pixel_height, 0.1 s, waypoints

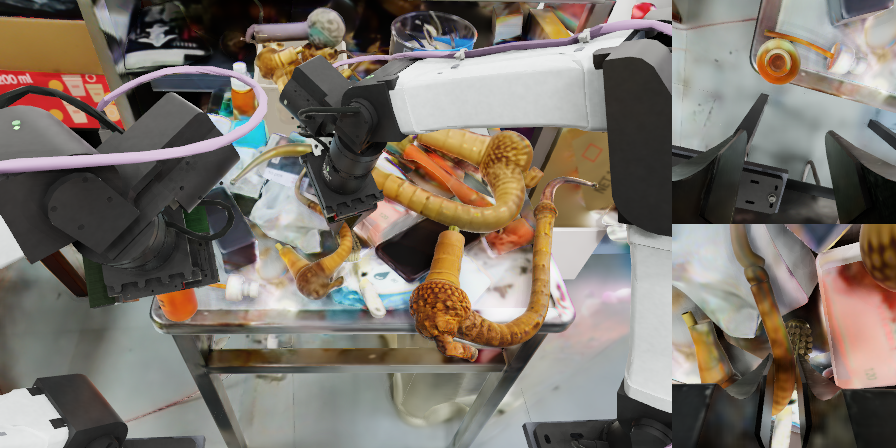R 19 501 457, -16 91 38, 92 0 40, 17. L -172 423 296, -17 82 54, 96 1 27, 63. Camera 556, 2 74 67, 100 -3 0

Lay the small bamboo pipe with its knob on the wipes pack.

R341214078500500500483 L165282134500500500501
